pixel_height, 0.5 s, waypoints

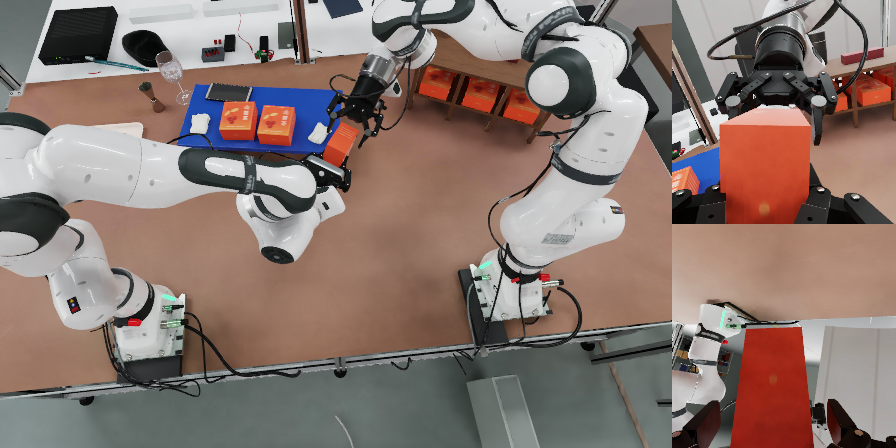R 1 822 641, -45 39 -80, 89 20 -40, 88. L -18 820 589, 34 29 90, 89 21 -40, 50. Camera 1136, -2 90 43, 100 2 0

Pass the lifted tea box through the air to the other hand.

R343141319503500500501 L336156316500500500461
